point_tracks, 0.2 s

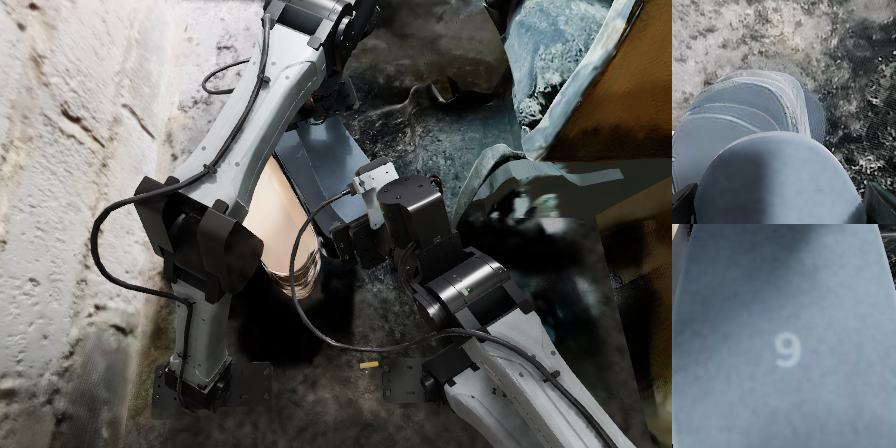R 46 -16 587, -34 -35 87, 88 -45 16, 98. L -38 -181 625, -11 6 99, 93 -33 13, 70. Camera 717, 1 -32 -95
0: (404.7, 245.1, 0.482)
1: (332.0, 230.9, 0.578)
2: (399.0, 196.6, 0.596)
10: (317.8, 81.5, 0.506)
11: (338.7, 105.0, 0.631)
12: (286.6, 121.3, 0.620)

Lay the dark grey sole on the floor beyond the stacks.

0: (400.4, 234.3, 0.482)
1: (327.3, 220.5, 0.576)
2: (394.5, 186.2, 0.595)
10: (317.7, 81.6, 0.506)
11: (327.3, 108.6, 0.629)
12: (298.4, 117.6, 0.622)
